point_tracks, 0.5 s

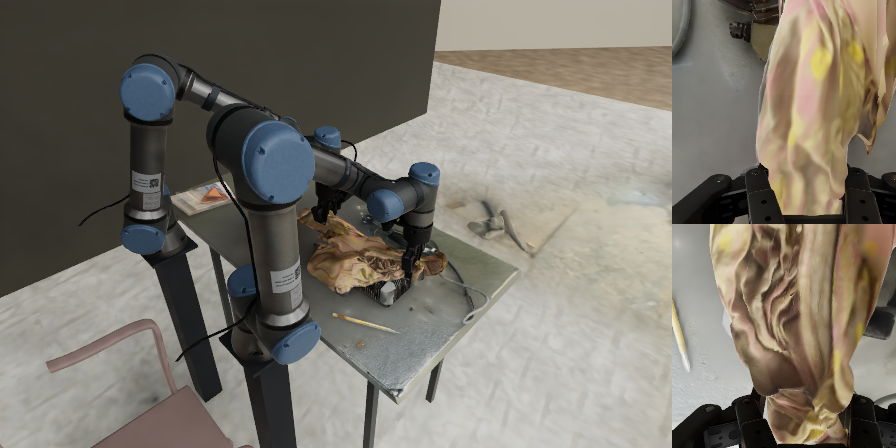R 215 128 1186, 0 82 58, 48 -51 72, 53. L -26 -1 1363, 0 81 58, -58 47 -66, 44. Camera 904, 0 -81 -58
0: (416.7, 235.3, 1.117)
1: (407.4, 277.0, 1.160)
2: (416.4, 261.8, 1.213)
10: (327.7, 192.0, 1.293)
11: (322.0, 228.4, 1.342)
12: (333.7, 219.1, 1.385)

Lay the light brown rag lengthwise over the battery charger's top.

0: (417.4, 237.4, 1.124)
1: (410.6, 274.6, 1.182)
2: (414.7, 267.6, 1.206)
10: (328.5, 193.7, 1.302)
11: (326.5, 226.9, 1.363)
12: (331.0, 223.4, 1.380)
